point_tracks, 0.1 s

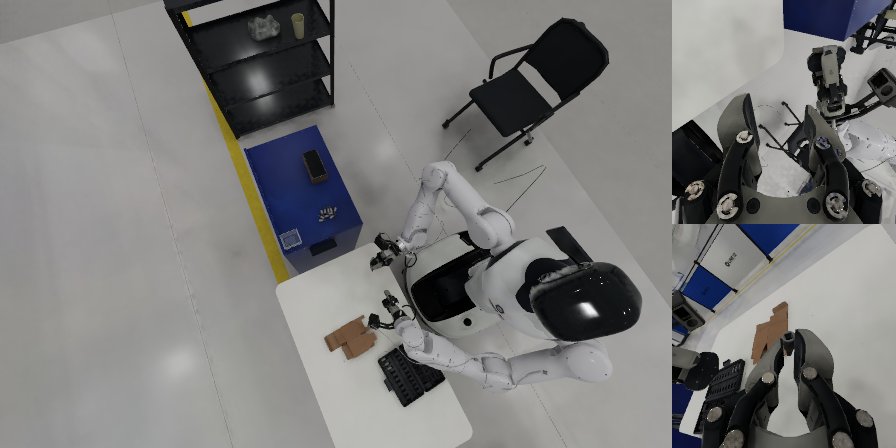R 173 199 1344, -79 61 -3, -38 -45 81, 10. L 225 315 1283, -27 -53 80, -22 -78 -59, 42. Camera 1531, 0 -30 -95
0: (393.7, 251.0, 1.348)
1: (374.9, 268.7, 1.332)
2: (371.8, 265.1, 1.357)
10: (399.1, 316.7, 1.186)
11: (386.1, 290.8, 1.264)
12: (387.8, 299.7, 1.301)

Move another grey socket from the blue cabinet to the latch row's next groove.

0: (395.6, 252.9, 1.351)
1: (378.2, 271.9, 1.336)
2: (375.7, 269.4, 1.351)
10: (398.7, 311.1, 1.198)
11: (384.8, 285.6, 1.271)
12: (387.3, 294.0, 1.311)
